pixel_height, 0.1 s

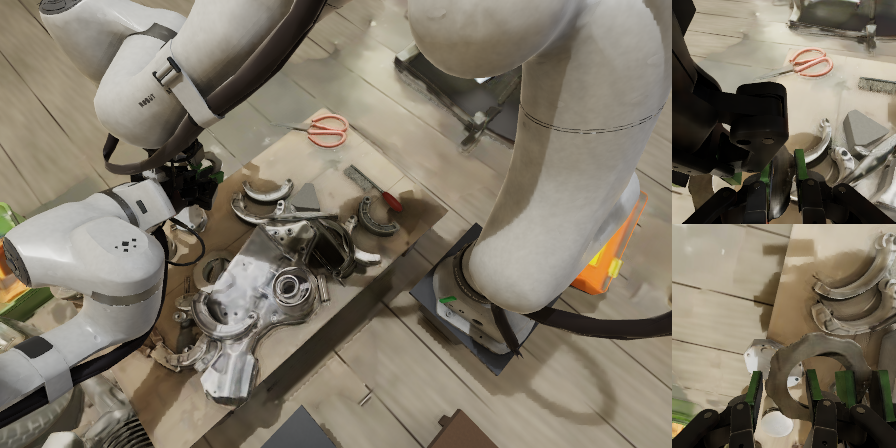R -309 598 394, 0 100 0, 87 0 -50, 42. L -252 599 360, 41 57 71, 87 0 -50, 23. Camera 767, 0 92 39, 100 0 0

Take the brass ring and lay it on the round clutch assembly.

R187161169500500500499 L215175168500501500477
